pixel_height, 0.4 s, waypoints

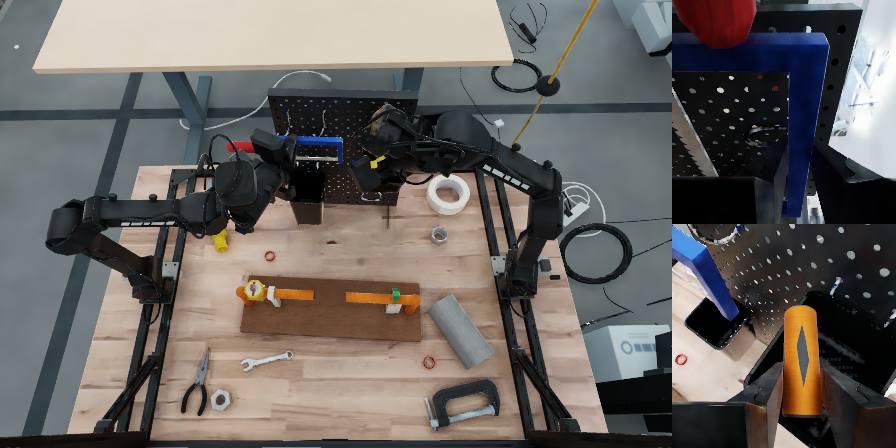R 74 675 487, -33 77 54, 85 -1 53, 22. L -105 646 511, 44 1 90, 1 -100 1, 13. Camera 1029, -3 89 45, 100 3 0

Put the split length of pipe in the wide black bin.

R382155354500503500488 L293142383500500500487
